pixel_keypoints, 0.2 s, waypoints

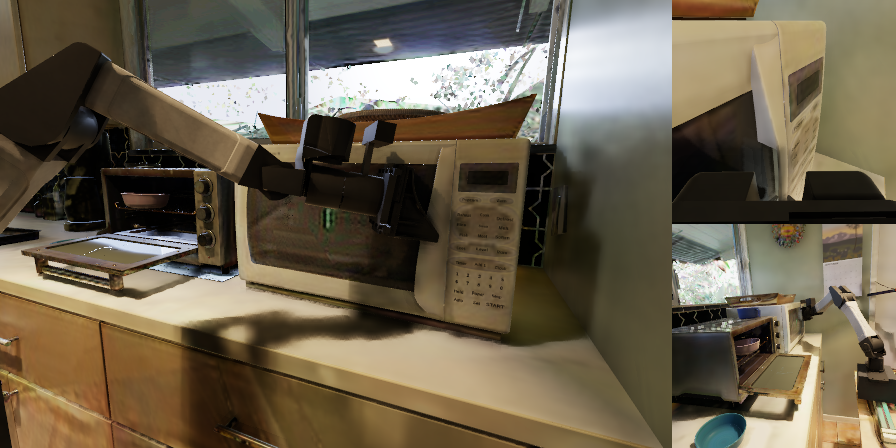R 141 19 493, 98 17 13, 10 16 -98, 7. Camera 260, 1 -99 -17

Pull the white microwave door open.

R509500474587522453591526464
